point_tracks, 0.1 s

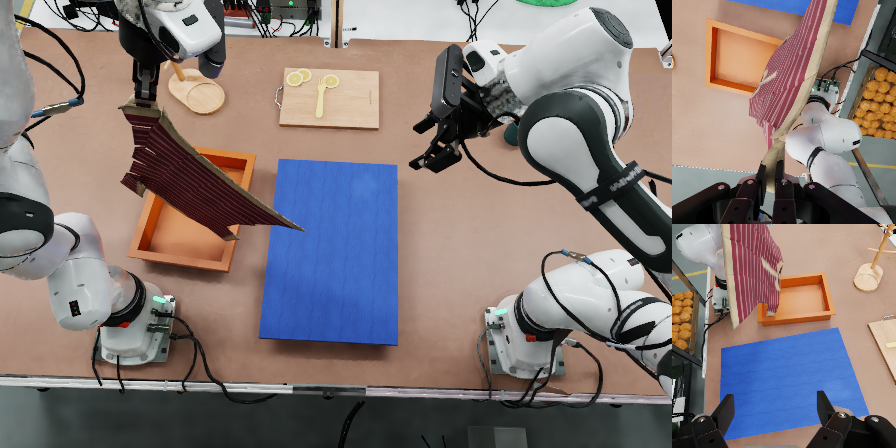R 144 -138 838, -57 29 77, 18 -87 46, 79. L -301 -197 724, -40 43 81, 13 90 -42, 12. Camera 1282, 2 -40 -92
0: (467.5, 116.8, 0.746)
1: (412.7, 170.3, 0.816)
2: (418.0, 126.9, 0.861)
10: (148.9, 40.4, 0.626)
11: (143.1, 106.2, 0.717)
12: (143.9, 90.2, 0.730)

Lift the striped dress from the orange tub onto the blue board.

0: (459.8, 122.1, 0.736)
1: (404.8, 176.1, 0.804)
2: (407.9, 130.9, 0.848)
10: (189.3, 60.4, 0.627)
11: (174.4, 121.3, 0.716)
12: (173.0, 111.0, 0.724)
